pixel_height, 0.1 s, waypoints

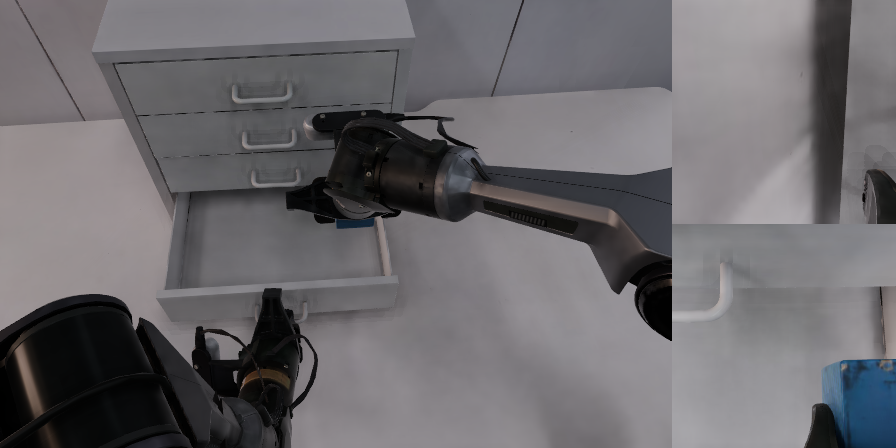R 24 521 393, -1 88 48, 100 -3 7, 50. L -70 620 272, 3 56 83, -2 -83 56, 6. Camera 678, 0 82 57, 100 0 0

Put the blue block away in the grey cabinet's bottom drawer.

R355204157500501500459 L283325062502499499499
